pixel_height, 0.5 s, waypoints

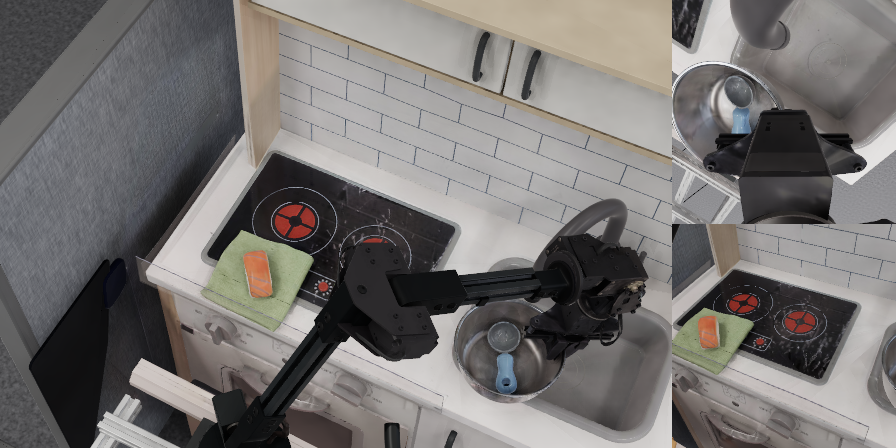R 258 1033 526, -20 98 -1, 98 20 9, 6. Camera 1190, 1 83 55, 100 -2 0

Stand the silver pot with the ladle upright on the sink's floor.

R624357141500503501494
